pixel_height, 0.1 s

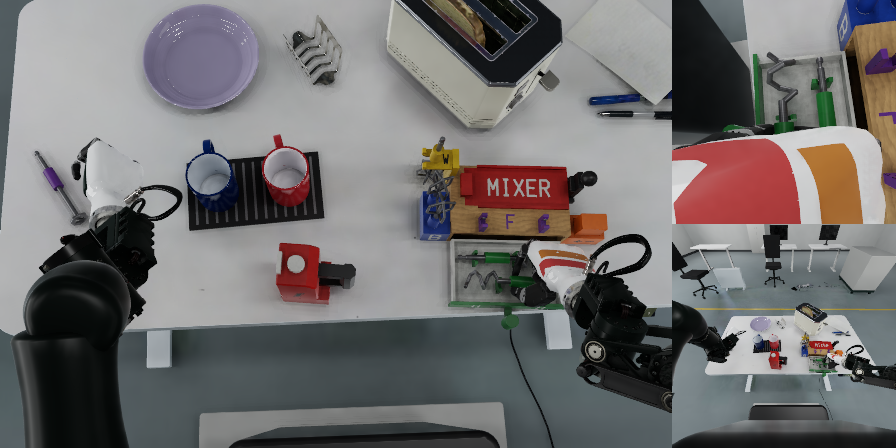R 269 1021 186, -51 86 -4, 10 10 99, 15, tips -49 112 194, -57 150 212, -55 106 159, -75 108 152, -96 111 146. L -336 953 299, -26 96 3, 9 -1 100, 22, tips 34 114 188, 39 170 196, 42 129 142, 58 138 132, 77 146 123. Camera 1075, 0 97 26, 100 0 0

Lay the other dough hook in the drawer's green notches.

R514282054500500500485t500500500i500500500 L093198100501516510505t500501500i500499500r500500500
